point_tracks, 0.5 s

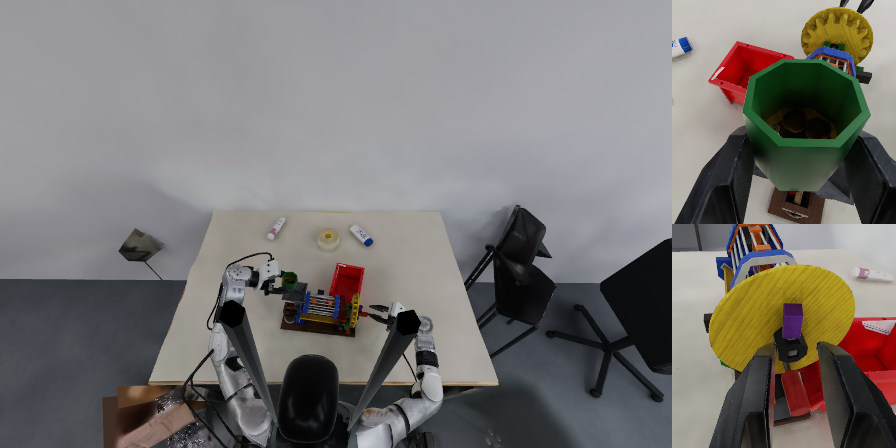R 119 296 923, -92 -18 35, 36 -76 54, 21. L -149 188 869, 81 23 54, 17 79 -59, 46. Camera 1061, 1 -65 -76
0: (407.2, 322.6, 0.880)
1: (369.6, 317.3, 0.912)
2: (373.1, 306.0, 0.934)
10: (252.4, 278.3, 0.805)
11: (289.9, 292.6, 0.850)
12: (288.5, 273.7, 0.888)

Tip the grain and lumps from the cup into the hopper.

0: (407.2, 322.6, 0.881)
1: (369.6, 317.2, 0.912)
2: (373.1, 306.0, 0.934)
10: (252.6, 280.2, 0.808)
11: (289.4, 288.2, 0.866)
12: (289.1, 282.1, 0.878)
